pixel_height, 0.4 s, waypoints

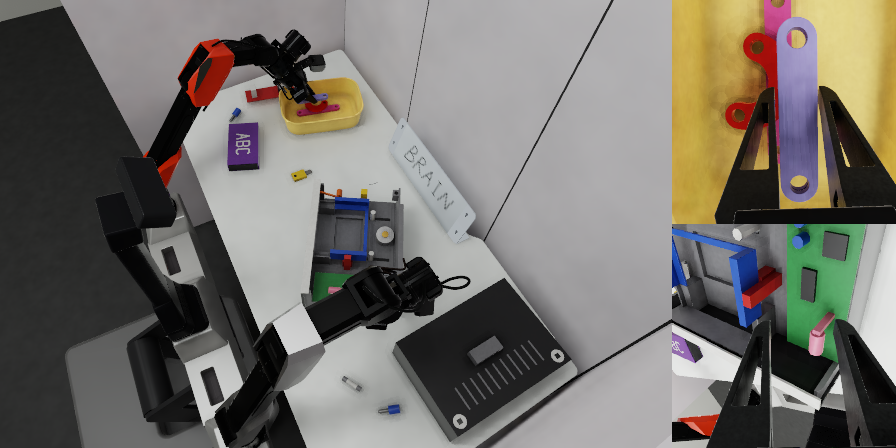R 80 952 398, 4 83 56, -6 56 -83, 30. L -74 1078 1064, 55 83 13, 22 0 -98, 21. Camera 1157, 0 86 51, 100 0 0

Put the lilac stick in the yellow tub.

R375291205500500500499 L311100053499496501479
